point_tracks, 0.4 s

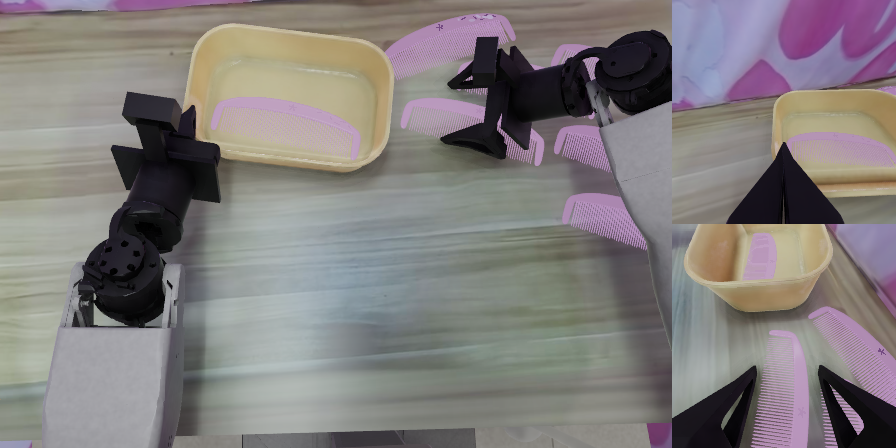R 153 -145 645, -73 2 69, 18 -96 21, 74. L -164 -122 566, 10 -82 56, 99 15 3, 0. Camera 624, 5 -17 -98
0: (548.9, 93.5, 0.563)
1: (449.5, 145.5, 0.635)
2: (458.9, 79.0, 0.655)
10: (159.4, 200.8, 0.499)
11: (200.1, 118.4, 0.567)
12: (182.6, 115.7, 0.566)

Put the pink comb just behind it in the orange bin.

0: (545.8, 102.4, 0.575)
1: (449.7, 142.3, 0.649)
2: (456.4, 96.4, 0.664)
